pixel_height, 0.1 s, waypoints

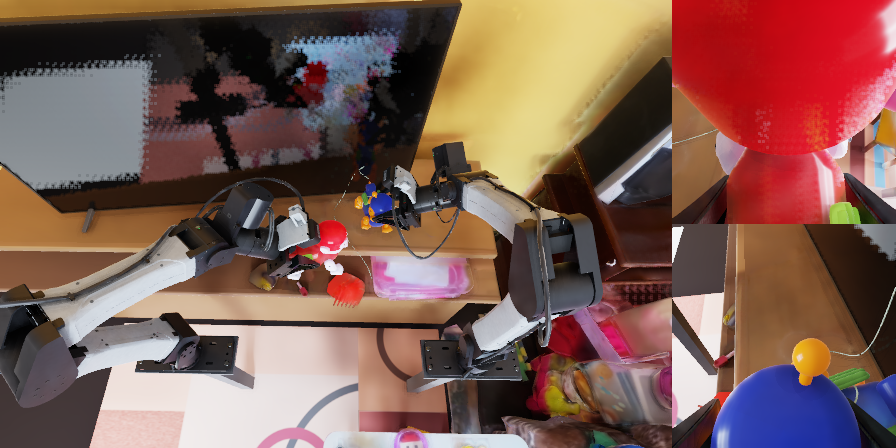R 107 732 432, -85 52 9, 12 2 99, 58. L -43 700 308, 77 63 12, 16 -1 -99, 54. Camera 1015, 1 88 47, 100 -1 0

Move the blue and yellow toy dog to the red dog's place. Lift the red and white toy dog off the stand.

R376211273500497501493 L311252315500501500494
